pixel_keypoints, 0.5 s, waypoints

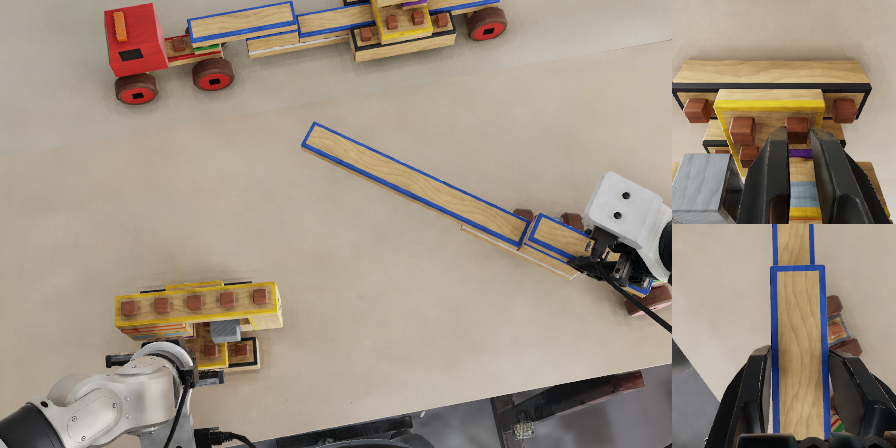R 248 25 810, -47 4 88, 45 -85 28, 31. L -166 143 862, -1 1 100, -100 7 -2, 13. Camera 929, 0 -32 -95

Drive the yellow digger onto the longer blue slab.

R819580556723609552727582542 L321732500335703500354700500
